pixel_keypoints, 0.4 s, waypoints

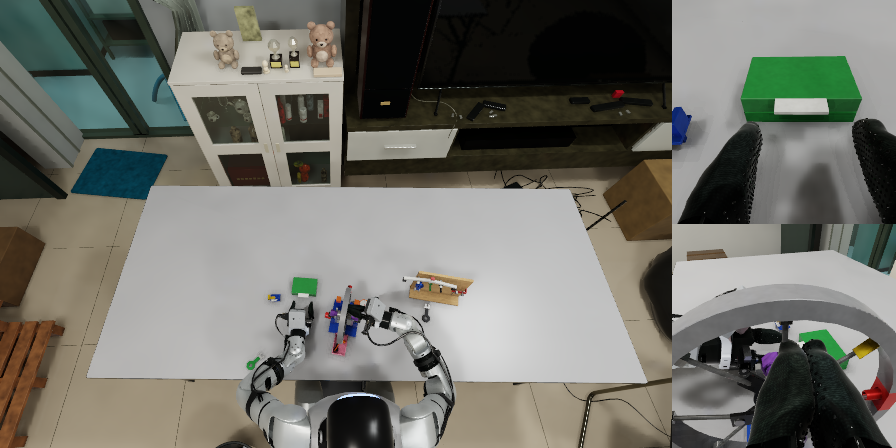R 34 249 1005, -93 -22 29, 34 -81 47, 0. L -114 271 1150, 6 -71 70, 100 5 -3, 48. Camera 1169, 0 -49 -87

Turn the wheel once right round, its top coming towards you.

R547673481506654490510644490 L462668500478620500456618500
